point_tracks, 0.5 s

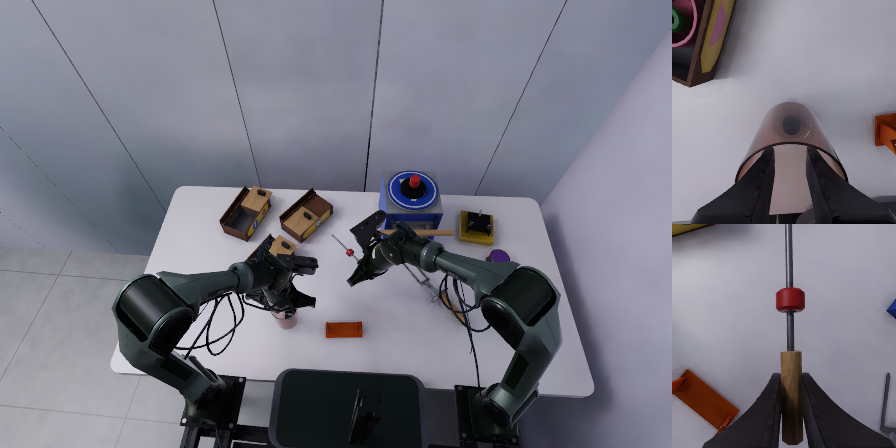R 78 113 964, -21 33 92, 76 -54 37, 14. L -128 210 945, 1 52 85, 99 11 -8, 25. Camera 981, 0 -56 -83
0: (382.0, 256.9, 0.853)
1: (361.9, 272.5, 0.957)
2: (371.5, 264.8, 0.970)
10: (277.8, 290.3, 0.843)
11: (293.4, 309.5, 0.944)
12: (275.9, 307.2, 0.947)

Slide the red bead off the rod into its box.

0: (381.9, 256.9, 0.853)
1: (363.8, 270.9, 0.960)
2: (369.6, 266.3, 0.967)
10: (275.9, 269.2, 0.806)
11: (299.7, 292.3, 0.901)
12: (276.7, 293.1, 0.907)
